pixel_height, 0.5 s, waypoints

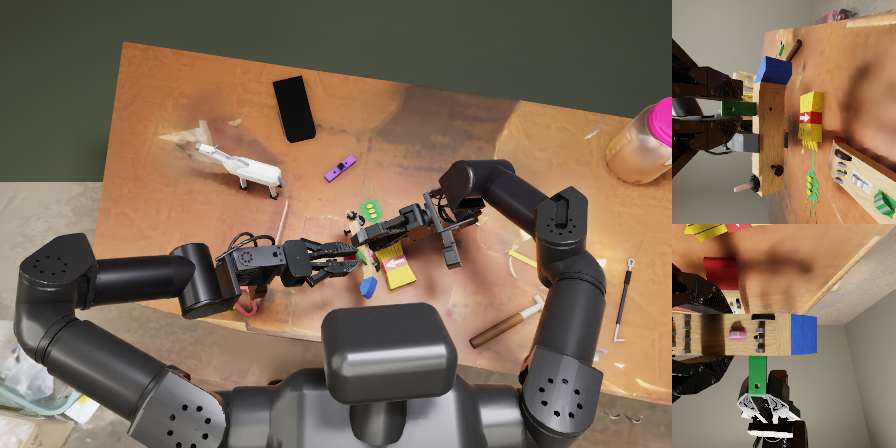R 63 1192 358, -91 31 -28, -33 -94 1, 46. L 46 1127 310, 89 42 20, -26 10 96, 19. Camera 1315, 1 95 32, 100 -1 0

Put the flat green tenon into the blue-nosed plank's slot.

R358245125500500501454 L353259181498500502481
